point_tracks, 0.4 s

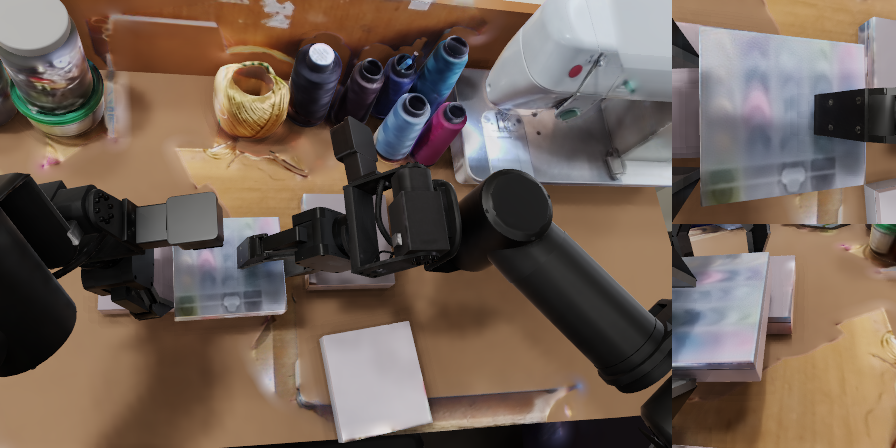R -85 46 679, -79 27 55, 61 21 77, 67. L -207 58 668, 15 30 94, 12 94 -32, 74. Camera 735, 21 -34 -92
0: (344.6, 236.3, 0.613)
1: (238.6, 256.0, 0.646)
2: (289.2, 267.3, 0.713)
10: (107.2, 246.3, 0.555)
11: (162.0, 312.1, 0.653)
12: (160.6, 235.2, 0.683)

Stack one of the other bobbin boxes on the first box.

0: (268.2, 220.2, 0.593)
1: (161.9, 239.2, 0.624)
2: (218.2, 253.2, 0.690)
10: (27.1, 223.0, 0.544)
11: (95.1, 294.3, 0.641)
12: (99.7, 217.3, 0.672)
